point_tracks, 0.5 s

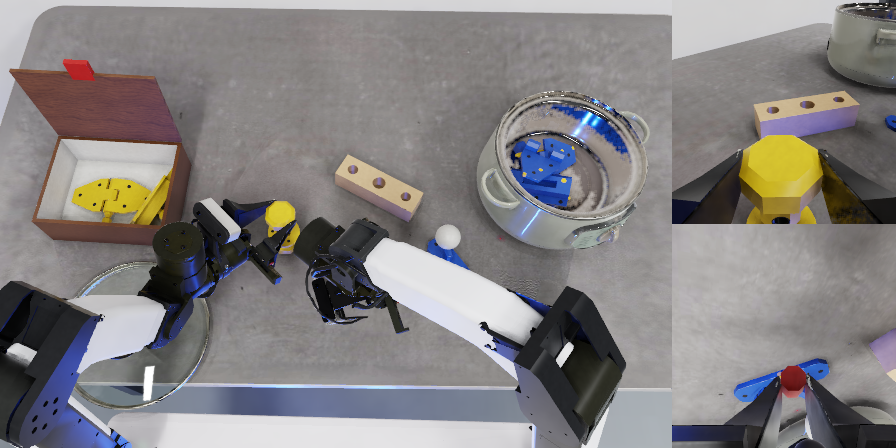R 94 77 846, 36 9 93, -30 -93 21, 14. L -86 -13 850, 70 -51 51, 69 66 -29, 44. Camera 882, 1 -41 -91
0: (373.9, 273.8, 0.735)
1: (401.1, 284.7, 0.843)
2: (394.0, 263.8, 0.850)
10: (216.7, 257.8, 0.790)
11: (293.7, 229.6, 0.841)
12: (266.3, 202.4, 0.860)

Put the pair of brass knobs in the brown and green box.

0: (369.1, 255.2, 0.739)
1: (380.6, 276.6, 0.850)
2: (381.4, 263.8, 0.855)
10: (216.7, 257.7, 0.790)
11: (284.2, 220.0, 0.848)
12: (275.6, 211.5, 0.853)
